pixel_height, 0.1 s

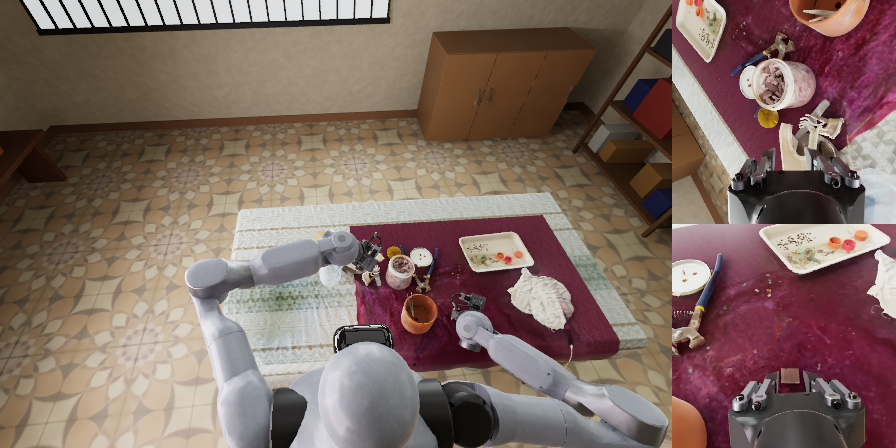R 460 1157 524, 26 81 53, 93 -6 -37, 33. L 114 993 667, 35 82 45, -56 57 -60, 39. Camera 1173, -1 77 64, 100 1 0

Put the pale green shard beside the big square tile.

R462313016500500500506 L370256180500500500501
